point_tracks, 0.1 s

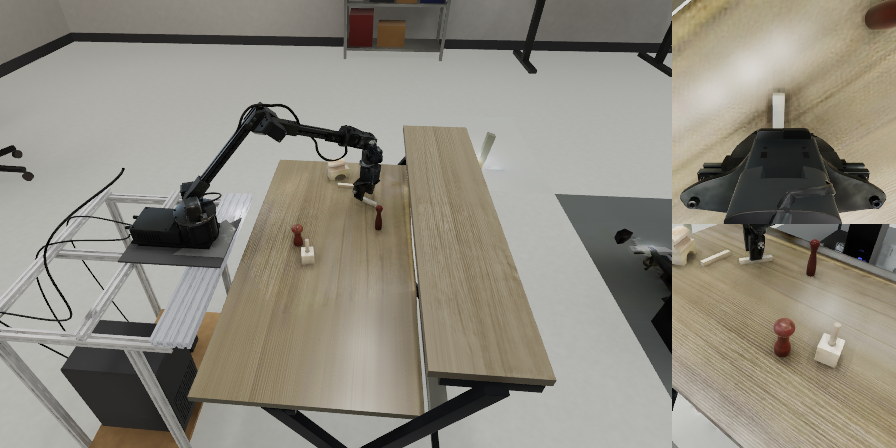R 77 -85 1121, -3 78 63, -63 47 -62, 31. Camera 671, -1 -78 -63
0: (367.6, 154.0, 1.046)
1: (369.7, 189.0, 1.137)
2: (358.6, 197.1, 1.105)

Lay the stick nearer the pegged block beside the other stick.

0: (368.7, 153.2, 1.043)
1: (371.5, 188.1, 1.134)
2: (360.3, 196.2, 1.104)
